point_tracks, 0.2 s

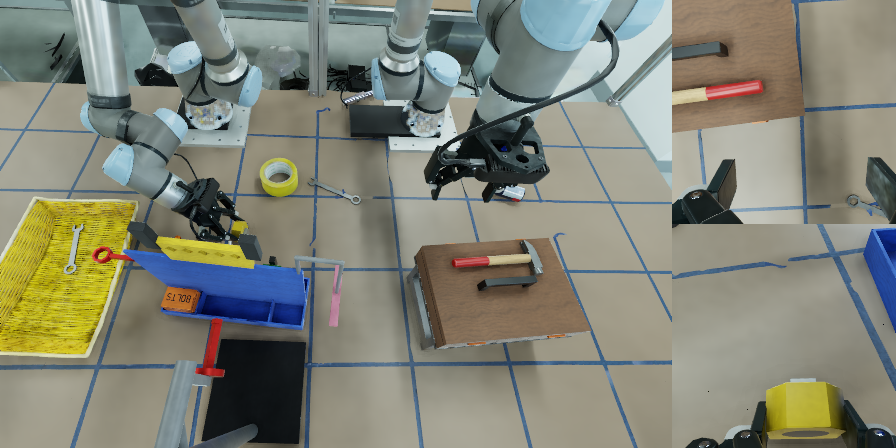R -268 16 854, 60 48 65, -17 86 -48, 51. L 220 -46 563, -4 59 81, -100 -4 -1, 87. Camera 813, 5 -48 -87
0: (198.4, 207.2, 0.777)
1: (241.3, 218.6, 0.871)
2: (233.1, 241.4, 0.837)
10: (487.7, 145.2, 0.466)
11: (429.2, 196.9, 0.562)
12: (488.9, 199.7, 0.563)

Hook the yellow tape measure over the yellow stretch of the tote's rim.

0: (199.7, 202.4, 0.763)
1: (239.6, 225.9, 0.841)
2: (234.0, 235.2, 0.827)
10: (487.8, 145.2, 0.466)
11: (429.3, 196.9, 0.562)
12: (488.9, 199.6, 0.563)
